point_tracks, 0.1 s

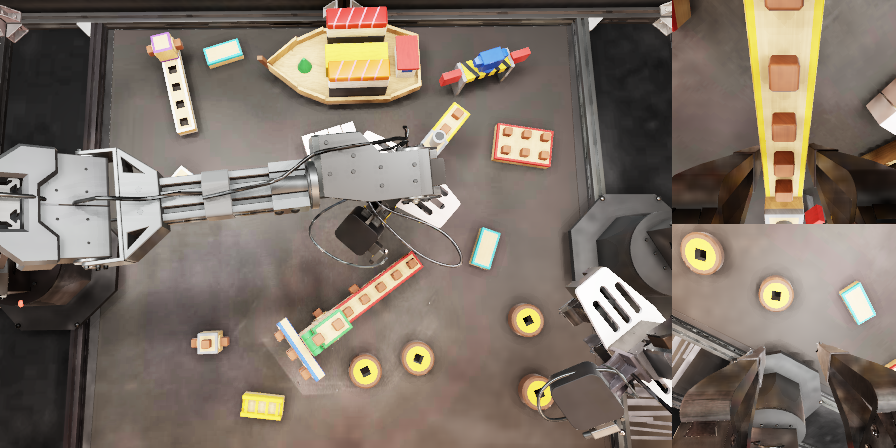R 300 127 512, -3 15 99, -60 -79 10, 39. L 107 -71 625, 14 -8 99, -78 -63 6, 31. Camera 697, 0 -13 -99
0: (656.1, 338.8, 0.394)
1: (594.7, 346.2, 0.509)
2: (563.0, 307.2, 0.515)
10: (409.8, 173.2, 0.507)
11: (393.6, 166.3, 0.627)
12: (420.4, 187.3, 0.624)

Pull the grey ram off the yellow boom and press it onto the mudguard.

0: (640.9, 301.0, 0.400)
1: (580.8, 320.4, 0.514)
2: (549.6, 281.7, 0.521)
10: (424.3, 169.9, 0.513)
11: (417.1, 171.3, 0.632)
12: (426.8, 180.2, 0.630)
